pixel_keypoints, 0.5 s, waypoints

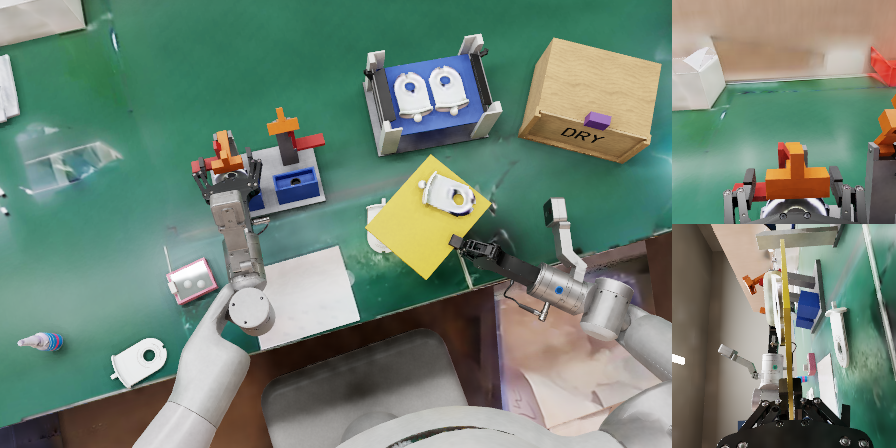R 195 30 974, -90 -42 10, 0 24 97, 4. L -179 -101 978, -22 -92 33, 97 -22 6, 70. Camera 1036, 0 -23 -97

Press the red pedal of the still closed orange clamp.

R688574500621525502618529498 L406510516421402515365419515
